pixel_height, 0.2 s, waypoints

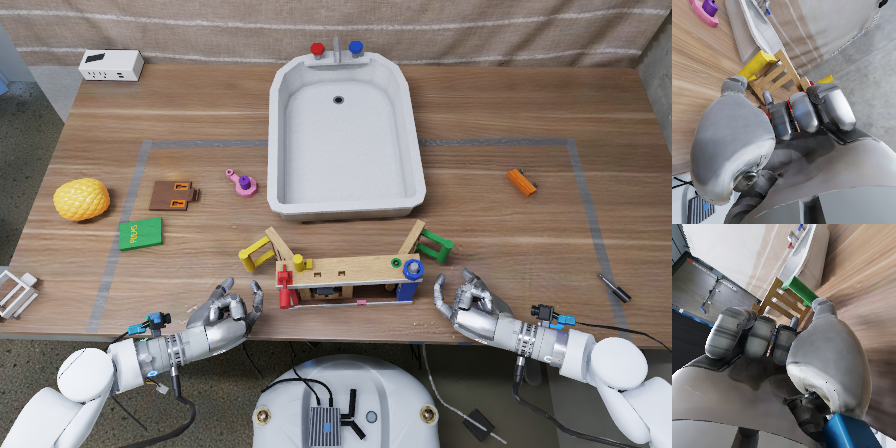R 213 776 288, -22 8 97, 98 -1 22, 34, tips -51 -140 234, -47 -182 234, -20 -142 134, 1 -143 131, 21 -149 123. L -187 771 272, 15 7 99, 99 -2 -15, 32, tips -67 145 219, -66 186 220, -32 149 122, -11 150 120, 9 156 112. Camera 845, -1 89 46, 100 1 0

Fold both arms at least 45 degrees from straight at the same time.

R455276068500500500502i500500500m500500500 L241284072499500500502t500500500i500499500r500500500
